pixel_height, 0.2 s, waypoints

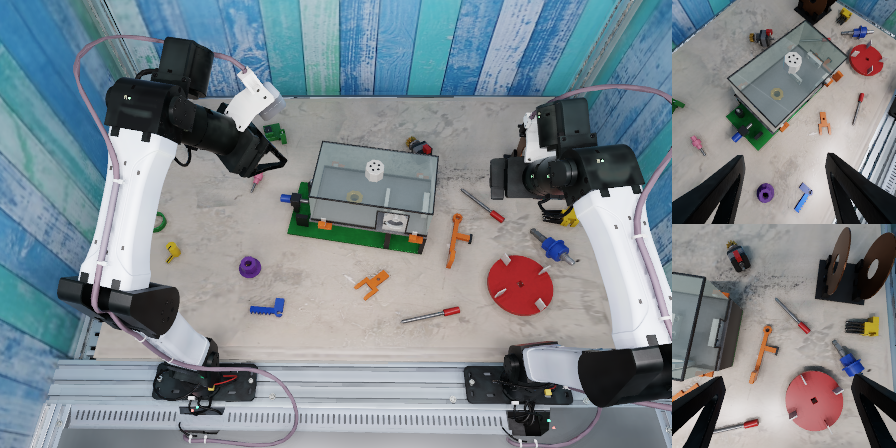R 314 676 469, 2 85 53, 100 -1 -2, 91. L -118 590 476, 60 75 30, 57 -13 -81, 57. Camera 949, -1 87 49, 100 2 0

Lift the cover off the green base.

R520181273 L289148345503523492499
